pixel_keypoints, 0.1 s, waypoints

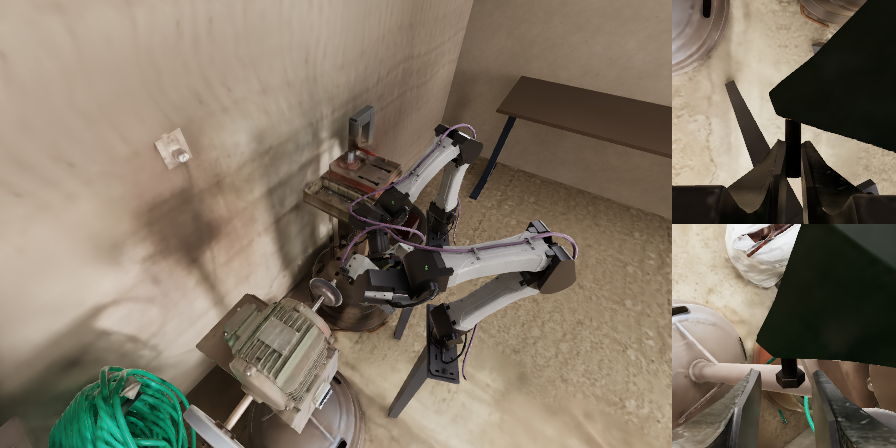R 100 178 774, 9 96 -28, -69 -14 -70, 26. L 110 190 754, -33 18 93, 52 -78 34, 7. Camera 1834, 0 -68 -73

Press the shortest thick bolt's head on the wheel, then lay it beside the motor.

R531532503540597500532598508 L567615500544605498541614502
